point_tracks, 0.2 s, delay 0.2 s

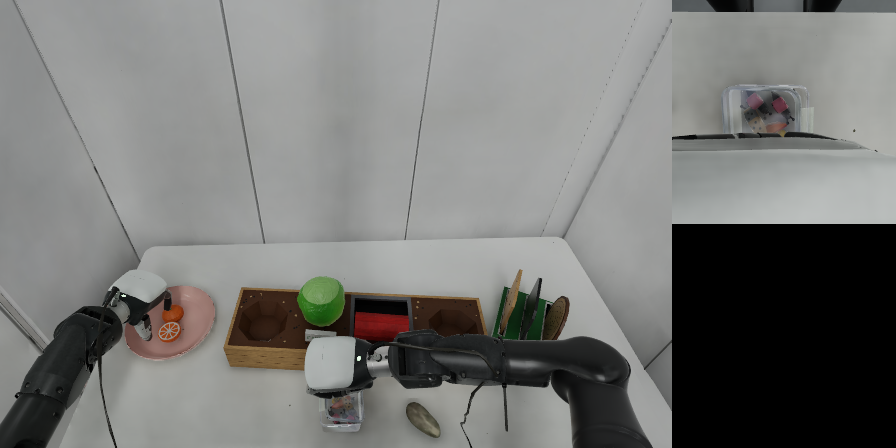R -7 321 776, 2 83 56, -100 3 -1, 0, tips -55 142 169, -50 164 163, -41 122 106, -58 127 97, -85 124 93. L -395 216 905, -12 71 69, 24 -66 71, 66, tips -4 110 189, -5 196 181, 5 124 115, 24 129 113, 45 130 116. Camera 834, -1 -74 -68
0: (330.7, 352.0, 0.709)
1: (337.7, 393.0, 0.776)
2: (327.1, 393.3, 0.776)
3: (-0.055, 0.142, 0.169)
4: (-0.050, 0.164, 0.163)
5: (-0.041, 0.122, 0.106)
6: (-0.058, 0.127, 0.097)
7: (-0.085, 0.124, 0.093)
10: (146.5, 289.0, 0.821)
11: (167.6, 305.9, 0.935)
12: (146.3, 338.1, 0.874)
13: (-0.004, 0.110, 0.189)
14: (-0.005, 0.196, 0.181)
15: (0.005, 0.124, 0.115)
16: (0.024, 0.129, 0.113)
17: (0.045, 0.130, 0.116)

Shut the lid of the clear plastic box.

0: (327.5, 356.5, 0.721)
1: (334.3, 396.6, 0.788)
2: (323.9, 396.9, 0.788)
10: (146.5, 289.0, 0.821)
11: (168.3, 304.9, 0.938)
12: (145.5, 339.4, 0.872)
14: (-0.005, 0.195, 0.181)
